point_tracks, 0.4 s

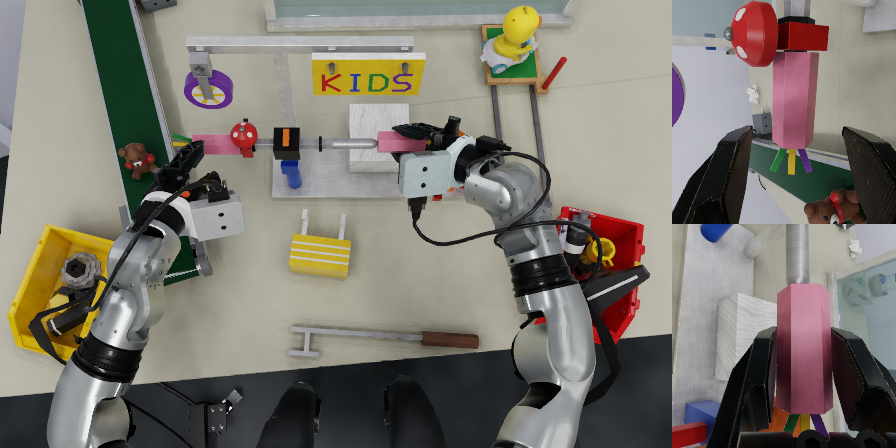R 83 -108 729, -71 -35 62, 0 -87 -49, 29. L -170 -77 702, 24 -67 70, 1 72 69, 49. Camera 821, 0 -28 -96
0: (477.6, 167.5, 0.655)
1: (397.8, 159.3, 0.741)
2: (400.0, 123.8, 0.717)
10: (158.4, 227.6, 0.618)
11: (207.2, 184.5, 0.726)
12: (197.7, 141.0, 0.678)

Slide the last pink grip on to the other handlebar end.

0: (470.9, 168.7, 0.657)
1: (392.5, 156.9, 0.740)
2: (393.9, 129.6, 0.722)
10: (158.4, 227.6, 0.618)
11: (207.2, 184.5, 0.726)
12: (197.7, 141.1, 0.678)
